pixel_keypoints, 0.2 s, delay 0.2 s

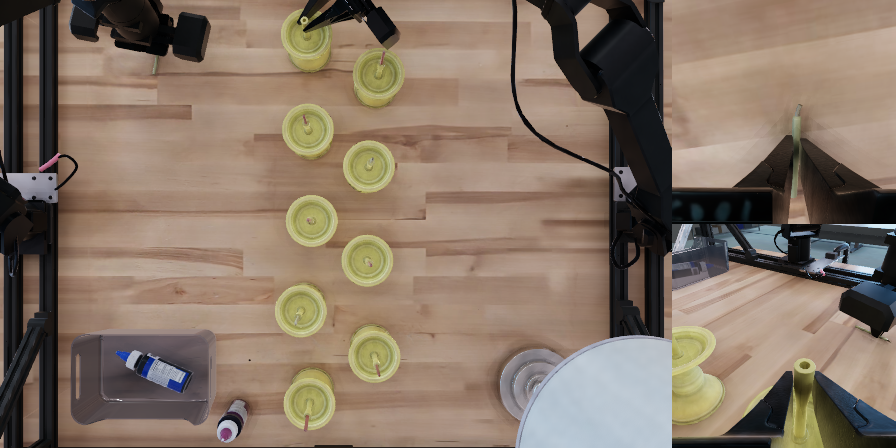R -38 -274 743, -77 57 29, -59 -81 2, 9. L -277 -268 841, -3 10 99, 98 19 1, 3. Camera 852, 0 0 -100

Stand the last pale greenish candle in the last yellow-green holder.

R542123500478210500467190500 L289179463328234468316230469
